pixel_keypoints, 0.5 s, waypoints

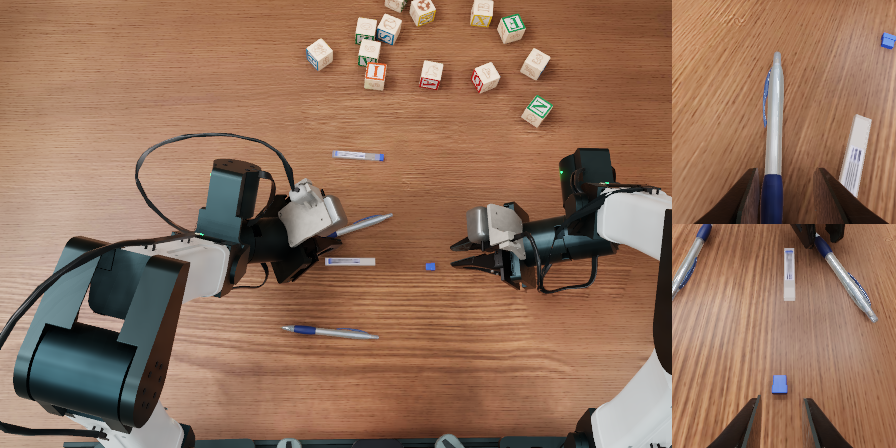R 167 43 883, -84 18 51, 0 -94 33, 22. L -9 16 914, 75 -4 66, 36 86 -35, 29. Camera 898, 0 -32 -95

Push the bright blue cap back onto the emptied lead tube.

R713525500625573499623524501 L423511484504526482490474482
